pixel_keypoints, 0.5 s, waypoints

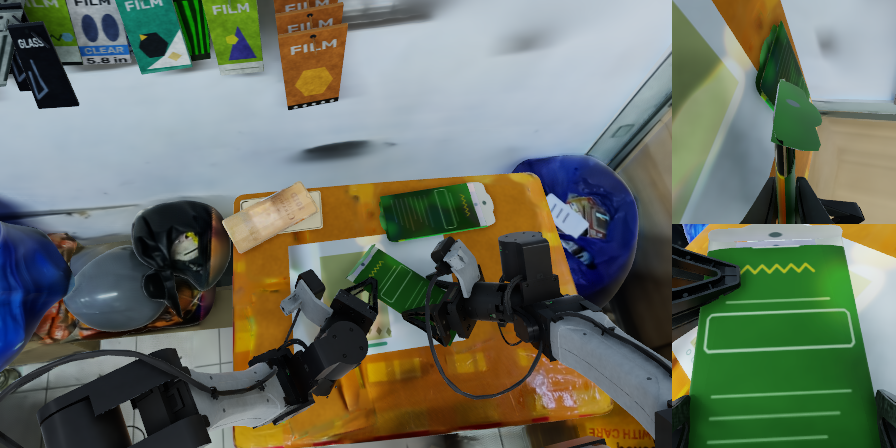R 140 118 791, -76 4 65, 52 -55 65, 90. L 53 102 791, 45 -59 67, 24 -64 -73, 10. Camera 843, 0 -41 -91

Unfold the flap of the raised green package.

R657615500572640502599577498 L485661507521573509517585504
